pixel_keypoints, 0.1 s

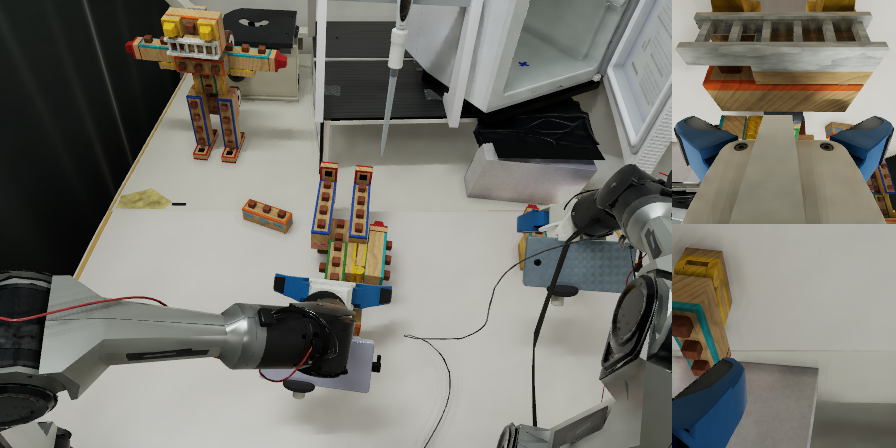R 361 8 814, 8 17 98, -99 -7 9, 53. L -5 104 748, 3 6 100, -99 -11 4, 29. Camera 705, 5 -66 -75

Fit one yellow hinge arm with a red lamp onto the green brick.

R737494506728519505684507505 L494608500491596499503598501
